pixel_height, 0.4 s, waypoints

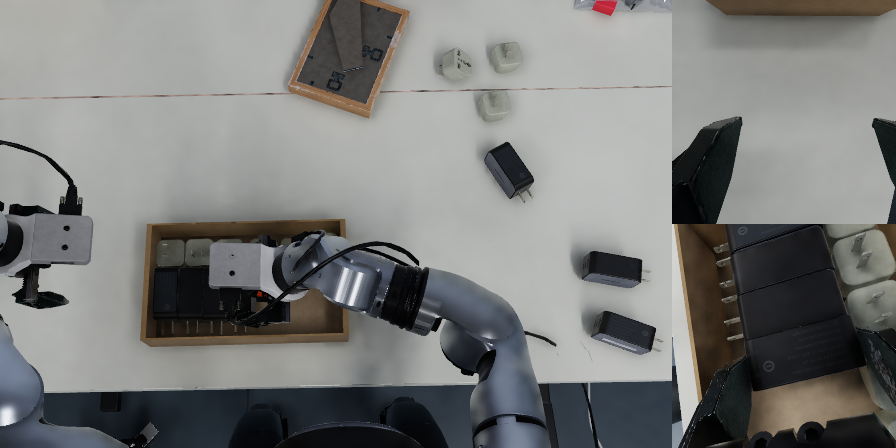R -118 875 203, -64 77 -2, -3 0 100, 66. L -312 804 214, 26 97 1, 3 0 -100, 72. Camera 917, 0 95 31, 100 0 0

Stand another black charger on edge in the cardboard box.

R240290048499500500515 L064268113500500500499
